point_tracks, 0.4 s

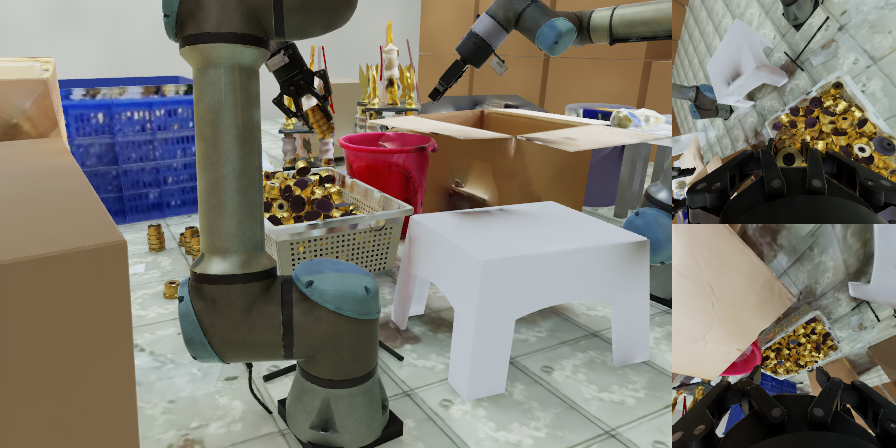R 233 -302 1312, -61 70 36, -27 25 -93, 87. L -38 -232 1218, 50 84 22, -86 44 28, 46. Camera 541, 0 -95 -32
0: (467.5, 57.9, 1.268)
1: (434.9, 97.8, 1.362)
2: (430.4, 99.4, 1.262)
10: (291.4, 72.1, 1.191)
11: (306.8, 127.6, 1.227)
12: (331.9, 113.1, 1.209)

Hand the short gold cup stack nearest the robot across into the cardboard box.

0: (459.6, 60.0, 1.197)
1: (418.2, 96.7, 1.284)
2: (418.7, 100.8, 1.183)
10: (333.7, 70.0, 1.195)
11: (363.3, 116.7, 1.222)
12: (372.3, 109.5, 1.215)
